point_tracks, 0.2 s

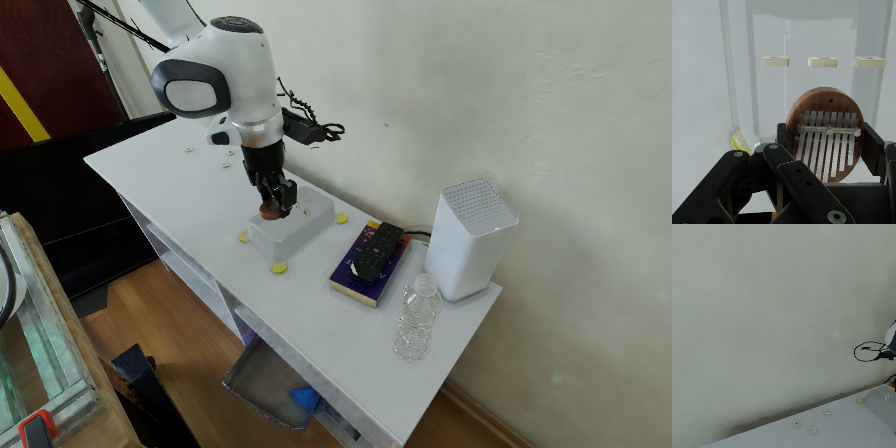R -127 -36 712, 4 71 71, 71 48 -52, 55. Camera 577, -3 -71 -70
0: (265.6, 159.1, 0.628)
1: (265.6, 199.0, 0.732)
2: (287.5, 215.1, 0.693)

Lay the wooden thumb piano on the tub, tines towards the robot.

0: (269.4, 168.4, 0.641)
1: (274.2, 210.7, 0.735)
2: (283.9, 218.6, 0.715)
